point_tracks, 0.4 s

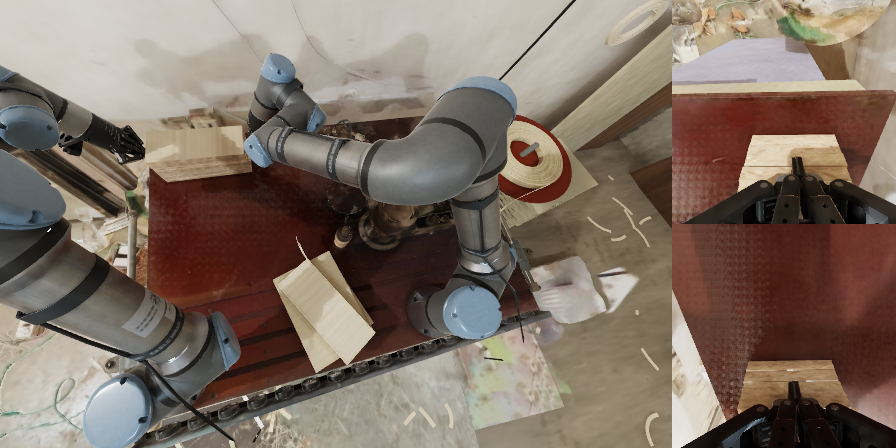R -290 -259 814, -51 36 78, 20 93 -30, 0. L -587 -212 759, 31 23 92, -21 -93 30, 0. Camera 776, 11 -33 -94
0: (259.7, 123.3, 0.720)
1: (250.4, 145.2, 0.817)
2: (251.0, 150.3, 0.810)
10: (105.4, 135.5, 0.648)
11: (150.9, 154.5, 0.762)
12: (150.7, 159.8, 0.756)

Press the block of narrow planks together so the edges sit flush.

0: (260.6, 122.5, 0.715)
1: (250.9, 144.6, 0.812)
2: (251.4, 149.6, 0.806)
10: (104.2, 134.8, 0.647)
11: (150.0, 154.0, 0.761)
12: (149.8, 159.3, 0.755)
